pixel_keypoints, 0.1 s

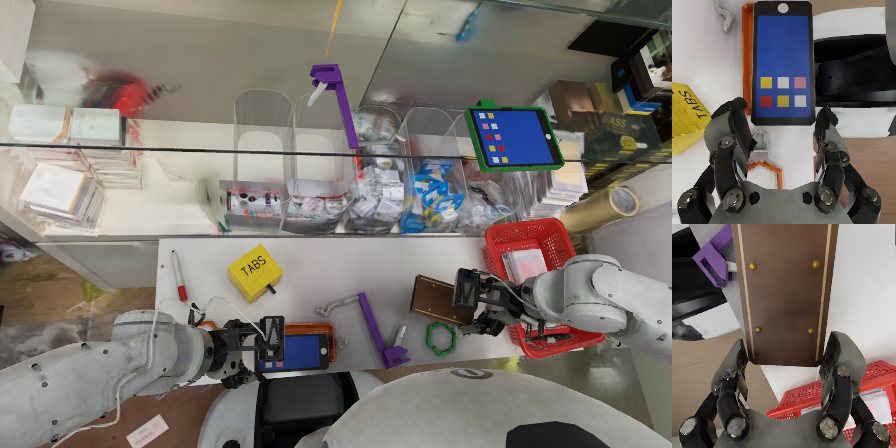R 252 165 805, -55 25 80, 23 -87 43, 81. L -140 236 744, 47 27 84, 7 94 -34, 67. Camera 855, 22 -35 -91

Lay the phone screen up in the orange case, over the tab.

R693613508634653511640590505 L377697499425728502426668495
